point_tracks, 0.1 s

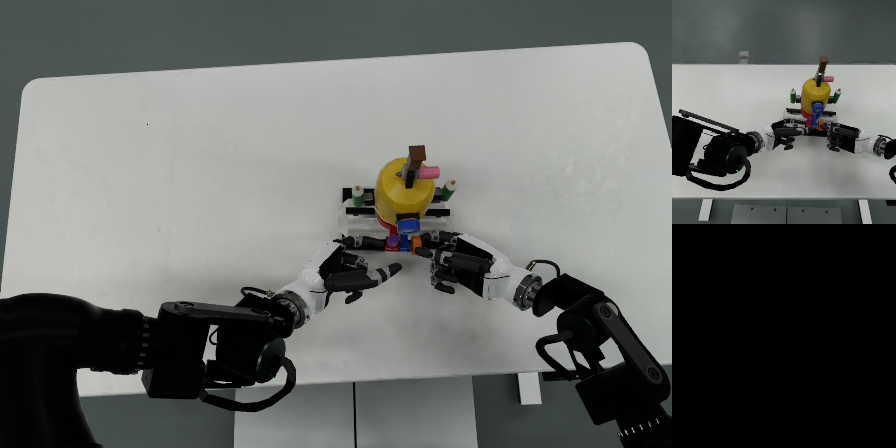R 119 32 892, -88 -43 -18, -3 -33 94, 27, tips -42 126 188, -45 173 205, -49 122 152, -69 128 142, -89 134 133. L 72 44 856, 93 -37 7, -25 -48 84, 58, tips 37 85 198, 40 174 210, 44 111 155, 66 115 148, 87 119 142. Camera 959, 0 -30 -95
0: (483.7, 279.1, 0.913)
1: (418.6, 251.2, 0.870)
2: (413.7, 239.9, 0.914)
3: (-0.042, 0.126, 0.188)
4: (-0.045, 0.173, 0.205)
5: (-0.049, 0.122, 0.152)
6: (-0.069, 0.128, 0.142)
7: (-0.089, 0.134, 0.133)
10: (308.4, 286.2, 0.847)
11: (378.0, 241.4, 0.888)
12: (395.7, 269.6, 0.823)
13: (0.037, 0.085, 0.198)
14: (0.040, 0.174, 0.210)
15: (0.044, 0.111, 0.155)
16: (0.066, 0.115, 0.148)
17: (0.087, 0.119, 0.142)

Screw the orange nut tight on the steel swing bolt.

0: (486.3, 279.8, 0.903)
1: (417.7, 246.3, 0.882)
2: (415.6, 243.3, 0.901)
3: (-0.042, 0.125, 0.188)
5: (-0.049, 0.122, 0.151)
10: (308.2, 286.1, 0.847)
11: (377.4, 240.4, 0.891)
12: (396.2, 270.5, 0.821)
14: (0.040, 0.173, 0.210)
